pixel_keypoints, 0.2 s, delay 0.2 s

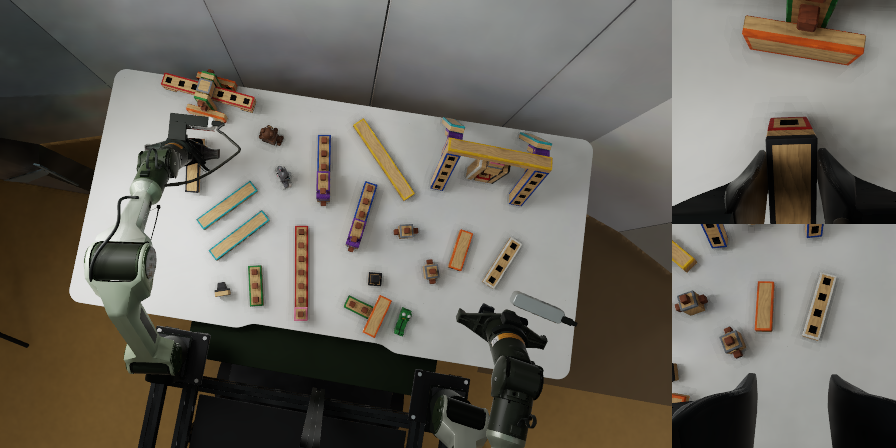R 309 166 1043, 13 -32 94, 95 31 -2, 39. L -336 -184 1267, 3 -29 96, 100 8 -1, 31. Camera 1295, 0 -11 -99

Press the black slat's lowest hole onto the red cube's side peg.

R669677500 L340398500360382498351381498
